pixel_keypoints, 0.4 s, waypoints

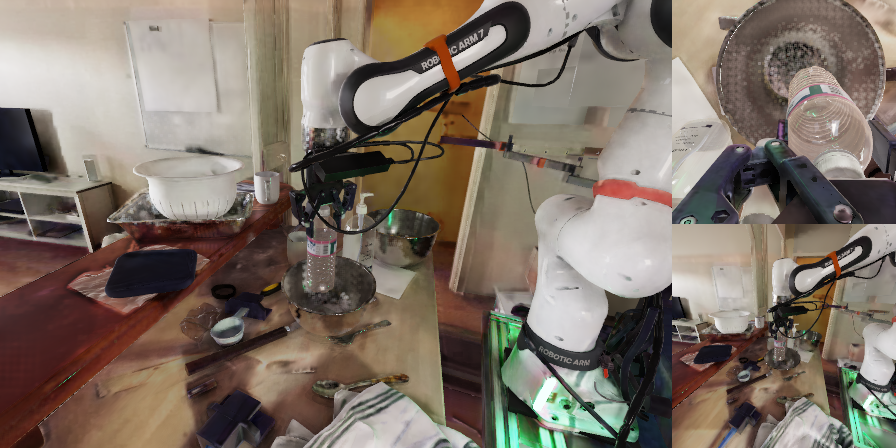R -26 12 678, -3 89 46, -85 21 -48, 61. Camera 522, 4 -92 -38

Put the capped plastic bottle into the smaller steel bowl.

R497437505502514491486520520
